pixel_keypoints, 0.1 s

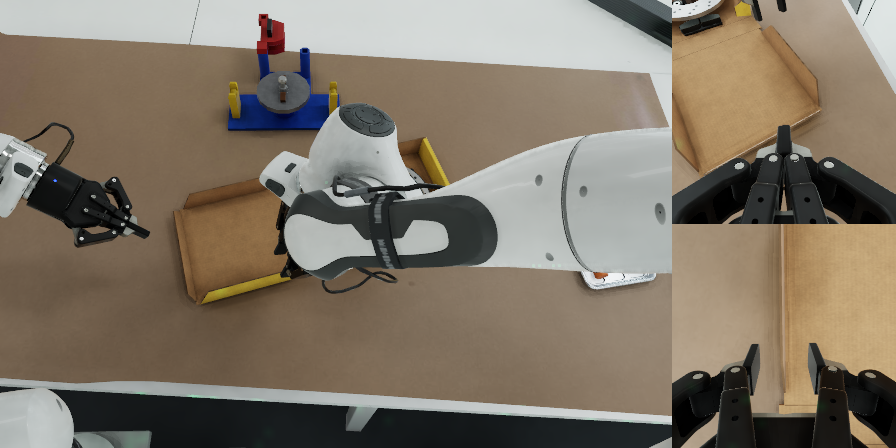R -88 64 824, -37 55 75, -28 -83 47, 42. L -323 14 798, 76 46 46, -23 85 -48, 0. Camera 837, 4 -49 -87

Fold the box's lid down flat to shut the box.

R469505508451585509443535510 L230471500300531495305515495
